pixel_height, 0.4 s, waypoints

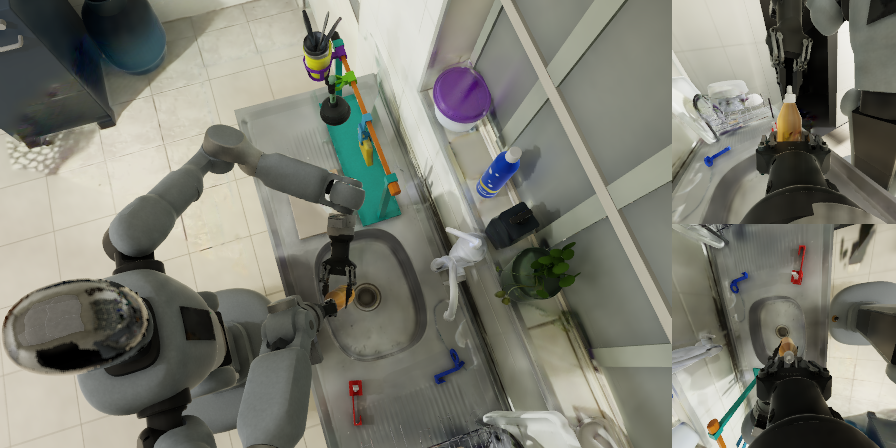R -22 1199 146, 23 93 27, -93 29 -21, 25. L -3 1283 159, -8 30 -95, -97 20 14, 53. Camera 1444, 0 96 29, 100 0 0

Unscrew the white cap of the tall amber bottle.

R328305249485441482475 L337304161500500500459
